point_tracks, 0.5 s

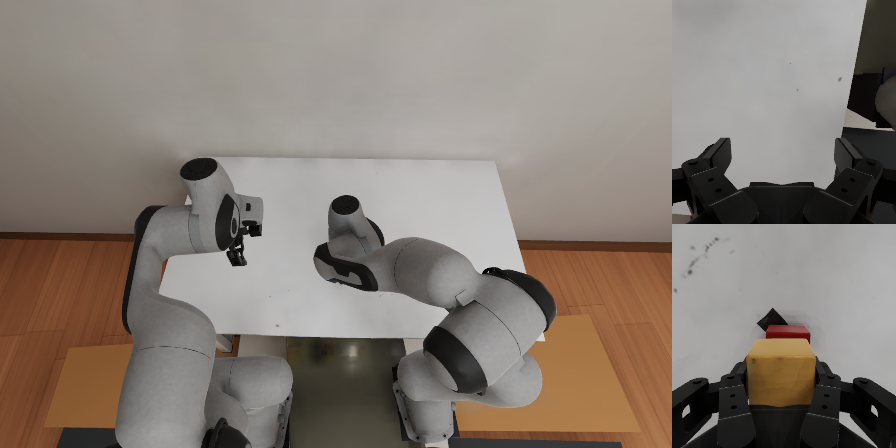R 22 127 1134, 0 53 84, -66 63 -40, 44. L -248 63 935, 3 51 86, 8 85 -52, 85. Camera 1133, 0 -52 -85
0: (343.6, 245.2, 1.033)
1: (349.1, 256.4, 1.147)
2: (336.3, 269.8, 1.121)
10: (230.7, 224.7, 0.832)
11: (242.5, 265.5, 0.908)
12: (244.7, 230.8, 0.962)

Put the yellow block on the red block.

0: (342.4, 249.6, 1.044)
1: (344.3, 264.0, 1.151)
2: (339.4, 268.9, 1.142)
10: (230.7, 224.7, 0.832)
11: (242.5, 265.6, 0.908)
12: (244.7, 230.8, 0.962)
